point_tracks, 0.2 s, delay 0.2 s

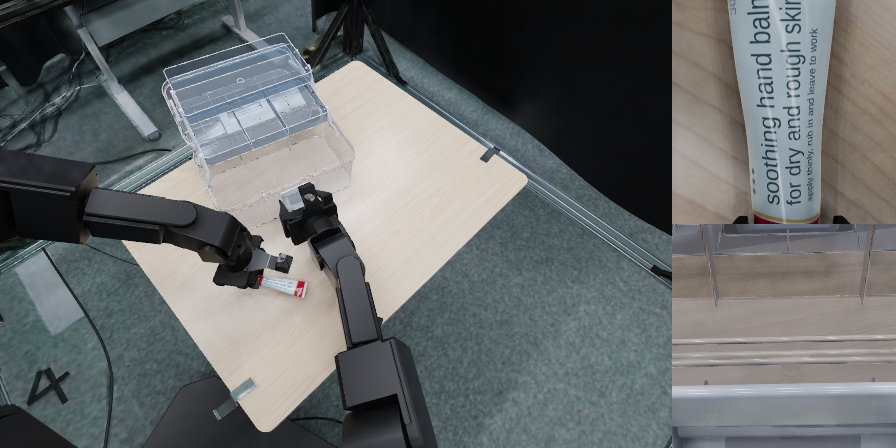R -82 -53 818, -46 -62 63, 88 -40 24, 66. L -160 110 773, 20 53 82, -20 84 -50, 27. Camera 744, 0 -50 -86
0: (321.9, 235.4, 0.743)
1: (278.3, 206.9, 0.808)
2: (315.4, 191.0, 0.829)
10: (230.5, 250.4, 0.674)
11: (252.1, 290.0, 0.761)
12: (259.3, 268.6, 0.784)

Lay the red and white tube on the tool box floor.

0: (321.7, 236.1, 0.744)
1: (280.9, 207.5, 0.813)
2: (313.2, 193.6, 0.831)
10: (230.5, 250.3, 0.674)
11: (252.8, 287.7, 0.764)
12: (258.6, 270.5, 0.782)
